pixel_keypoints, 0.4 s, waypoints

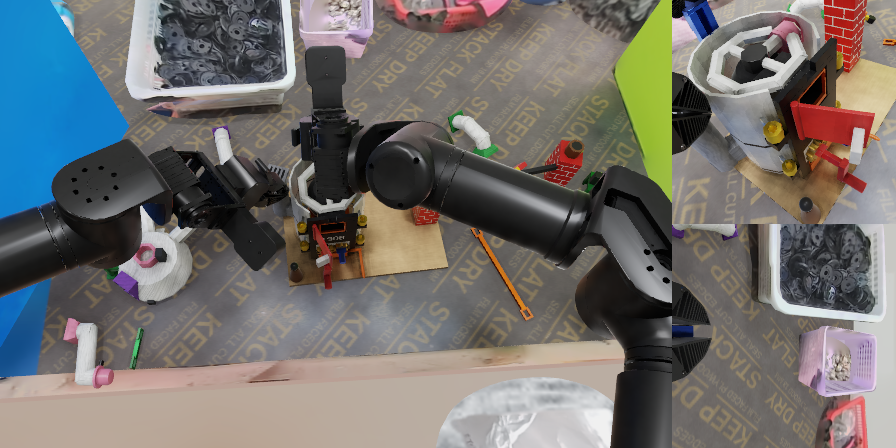R -23 -165 820, -11 -36 92, 99 -9 8, 10. L -93 -55 815, 40 -6 92, -66 68 33, 0. Camera 873, 0 -42 -91

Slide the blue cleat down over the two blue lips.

R492377510480354509492353508 L400449500439455500446443500
